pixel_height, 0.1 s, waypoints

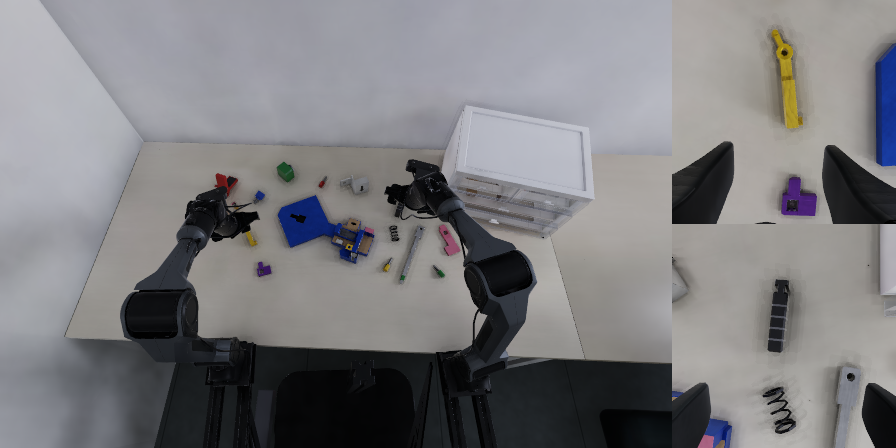R 202 850 506, 0 93 37, 96 11 -27, 85. L -286 853 424, -2 96 29, 95 -8 32, 49. Camera 992, -1 89 46, 100 1 0

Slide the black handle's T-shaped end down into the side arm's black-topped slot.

R404202112493504496478 L240228109485495497493
